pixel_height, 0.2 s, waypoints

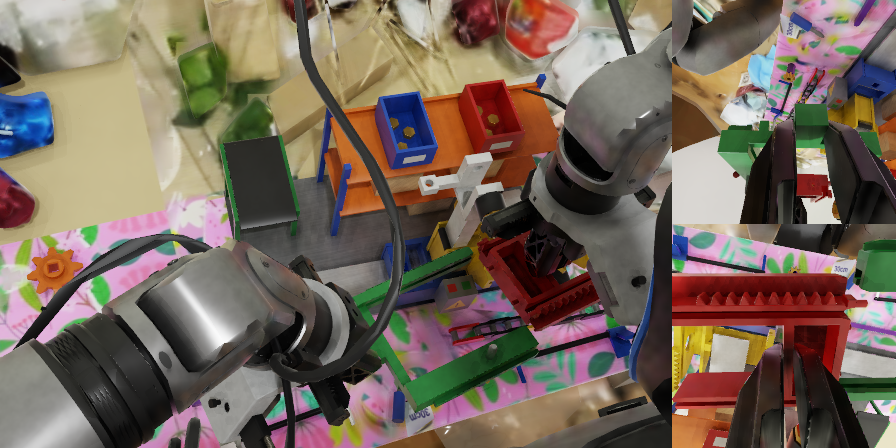R 208 522 236, 6 99 -13, -89 -1 -46, 5. L 72 537 166, 50 86 11, -45 15 88, 16. Camera 715, 9 89 45, 100 -10 0

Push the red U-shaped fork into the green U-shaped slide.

R540270191499501499495 L362355178500500500485
